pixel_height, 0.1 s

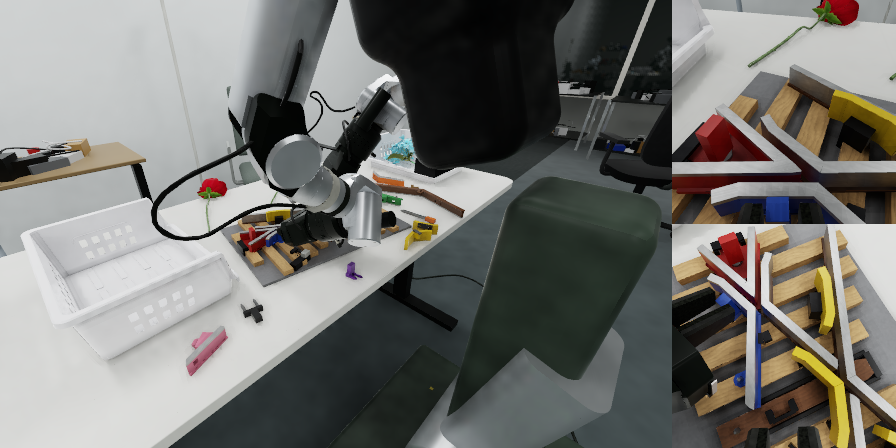R -32 320 776, -59 80 -12, -21 -1 98, 17. L -126 388 684, -77 42 48, 53 0 85, 20. Camera 447, 0 48 88, 100 0 0

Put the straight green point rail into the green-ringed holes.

R325190127500500500499 L291228071500500499499
